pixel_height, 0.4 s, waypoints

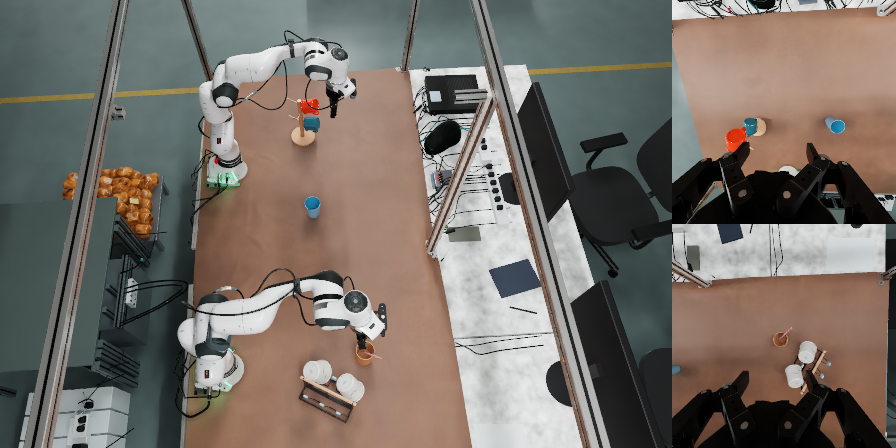R 92 1779 482, 11 99 2, 5 2 -100, 89. L -19 1797 1516, -8 100 4, 2 4 -100, 89. Camera 2271, 0 89 46, 100 0 0

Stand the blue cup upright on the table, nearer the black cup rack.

L331120441501485501500
